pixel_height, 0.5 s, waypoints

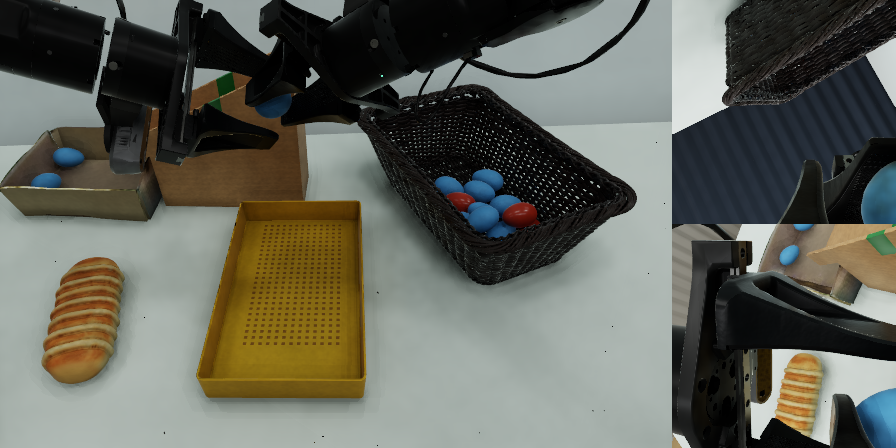R -57 202 390, -78 55 30, 63 69 36, 33. L -69 205 391, 86 46 24, 0 -46 89, 64. Camera 416, -2 66 75, 100 2 0

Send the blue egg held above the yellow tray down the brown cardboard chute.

R272100215500499501489 L266106210499501499501
